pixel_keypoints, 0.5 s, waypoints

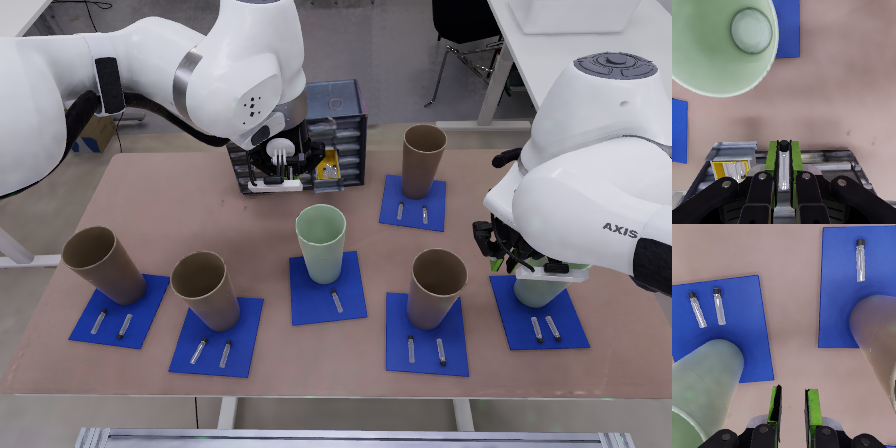R 271 62 644, 3 62 78, -99 -7 9, 21. L -81 -81 728, 2 51 86, -100 6 -2, 8. Camera 717, -2 -60 -80

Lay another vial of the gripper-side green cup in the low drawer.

R745594546723648540701645539 L486331587484401574494400575
